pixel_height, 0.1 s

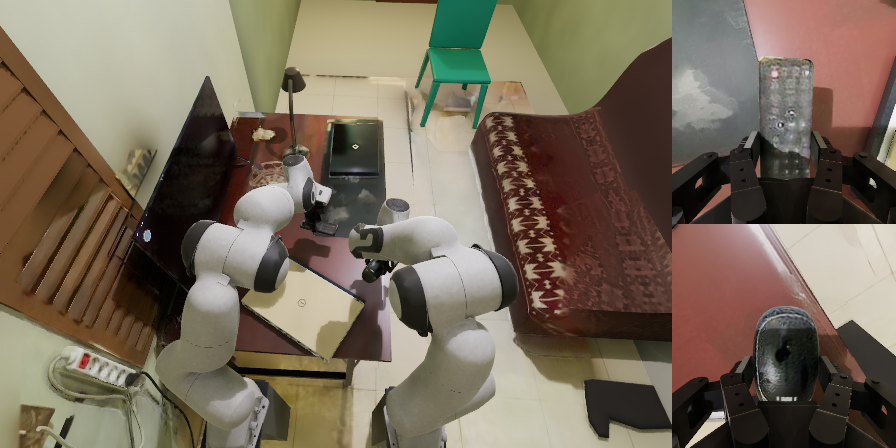R 134 1120 575, -11 99 -10, 78 3 -62, 57. L -82 1095 745, 17 98 -5, -29 0 -96, 45. Camera 1211, -1 83 56, 100 1 0

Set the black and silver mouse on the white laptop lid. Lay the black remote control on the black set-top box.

R377266099499501497460 L314225124500500502460
